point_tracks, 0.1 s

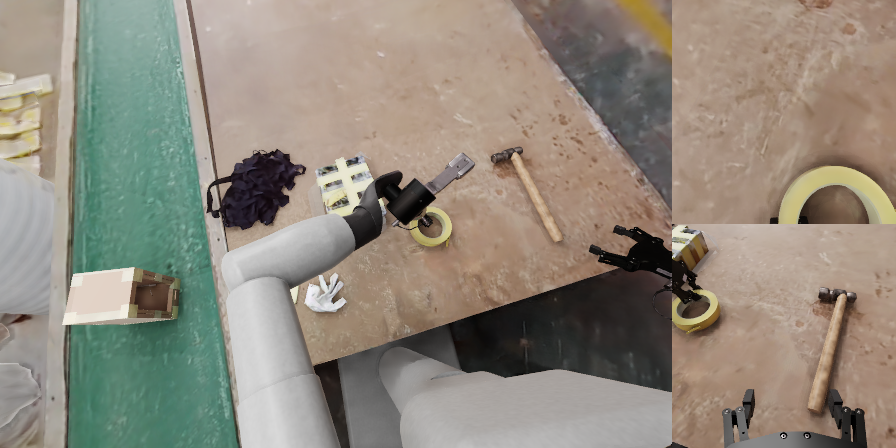R 586 36 597, -44 -44 78, 83 -53 17, 71. L 235 -29 790, 36 5 93, 63 72 -29, 20. Camera 778, -5 -34 -94
0: (690.6, 273.7, 0.503)
1: (595.9, 252.6, 0.589)
2: (624.2, 229.8, 0.604)
10: (414.8, 209.5, 0.678)
11: (424.3, 218.7, 0.784)
12: (414.1, 208.6, 0.795)

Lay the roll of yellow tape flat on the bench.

10: (414.5, 211.0, 0.683)
11: (421.4, 217.6, 0.792)
12: (416.4, 212.6, 0.797)
